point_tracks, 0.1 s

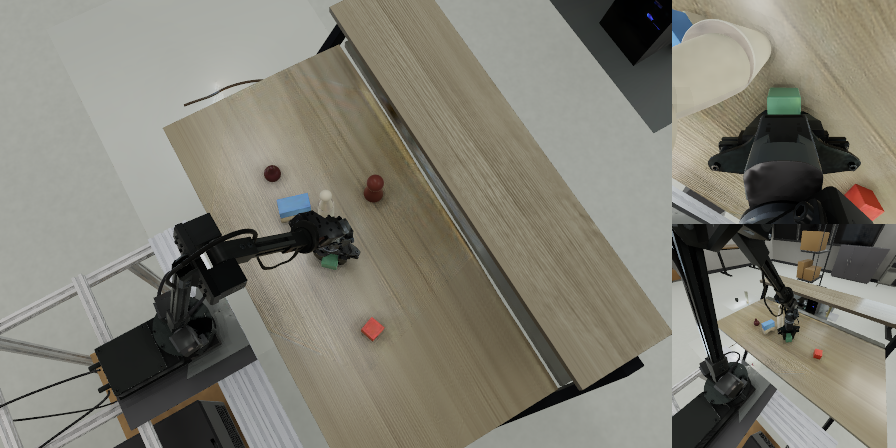R -8 56 1119, 0 29 96, 98 21 -6, 28. Camera 1105, 1 -29 -96
0: (331.4, 237.0, 1.004)
1: (319.0, 251.8, 1.121)
2: (344.2, 257.3, 1.118)

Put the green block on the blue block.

0: (330.6, 235.8, 0.996)
1: (325.8, 252.2, 1.112)
2: (336.4, 254.8, 1.110)
